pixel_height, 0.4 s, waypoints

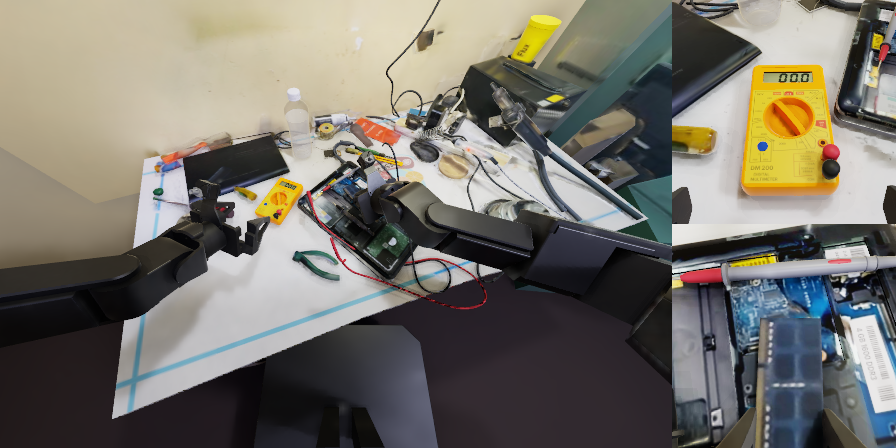R 60 433 325, -39 71 59, 83 0 56, 29. L -193 386 251, 35 47 81, 91 0 -41, 91. Base. Camera 470, -1 86 50, 100 1 0

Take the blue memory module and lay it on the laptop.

R361199037501500501513 L252214082501501498501 B500500500
